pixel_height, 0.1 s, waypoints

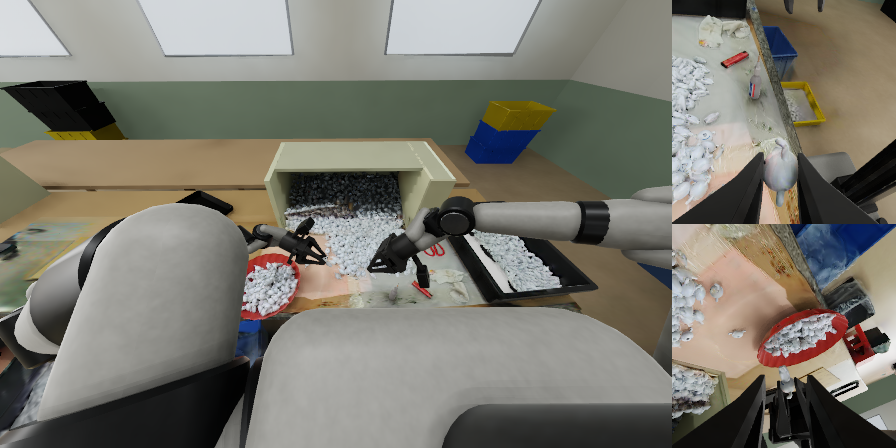R 99 448 271, -61 80 -2, -42 -34 -84, 25. L -41 489 319, 88 36 -31, -25 -20 -95, 19. Base. Camera 678, 0 72 69, 100 0 0

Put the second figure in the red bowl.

R375266229500499499501 L311258168507494505481
